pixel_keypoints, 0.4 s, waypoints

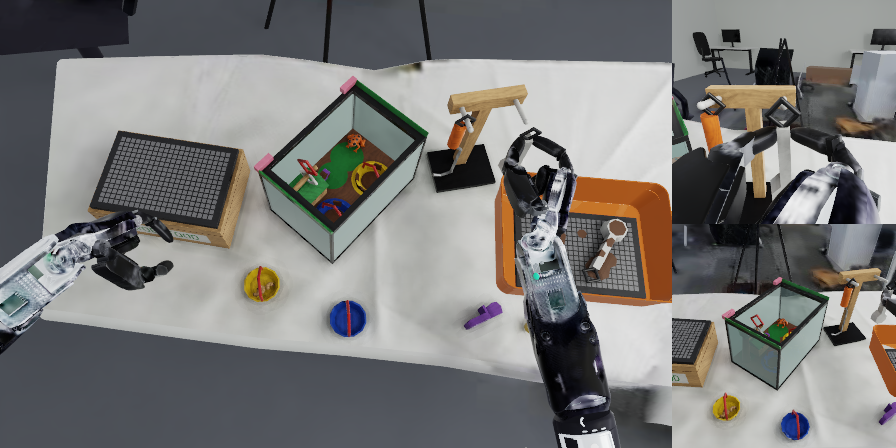R 257 -113 688, -17 -90 40, 99 -16 5, 9, tips 20 7 147, 12 44 143, 0 30 93, -13 21 91, -33 33 92. L -229 38 697, 76 13 64, -15 -92 36, 29, tips 18 12 147, 29 63 137, 28 31 78, 40 30 74, 52 31 72. Camera 770, 0 -37 -93

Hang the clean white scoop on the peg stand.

R716487505679370502693366501i500501500 L239528500334514502335571498i500499500
